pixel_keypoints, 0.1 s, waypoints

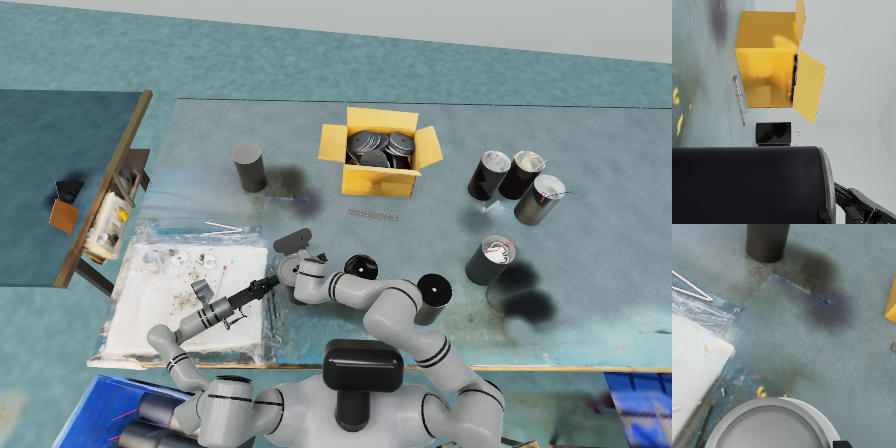R -71 110 1123, -6 -1 100, 90 -42 5, 0. L -178 164 1094, 85 -44 30, 2 -52 -85, 18. Camera 1189, 2 -53 -85

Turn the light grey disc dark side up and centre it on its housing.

R476563497473558497479553497 L400616500438580497439590503
